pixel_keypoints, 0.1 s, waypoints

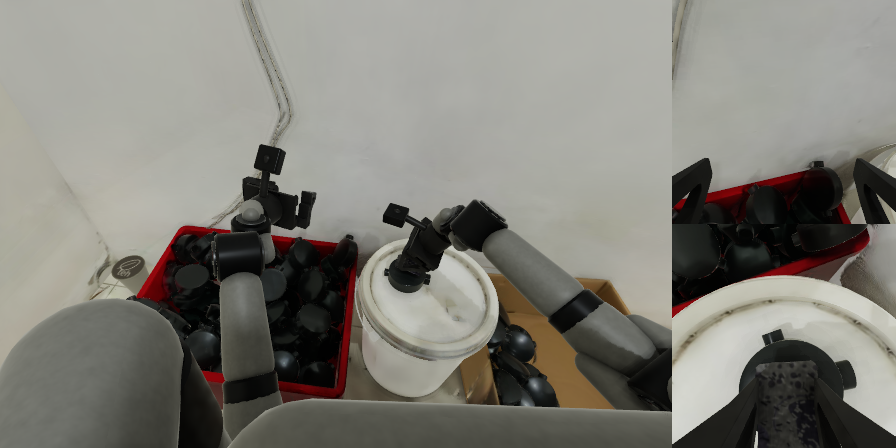R 153 80 727, -39 51 77, 45 -62 64, 35. L -88 -64 665, 36 -39 85, 93 26 -27, 89. Base. Camera 951, 1 -71 -70

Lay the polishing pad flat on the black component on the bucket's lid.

R604515506567566508573543502 L424485501482463500432443502 B500500500
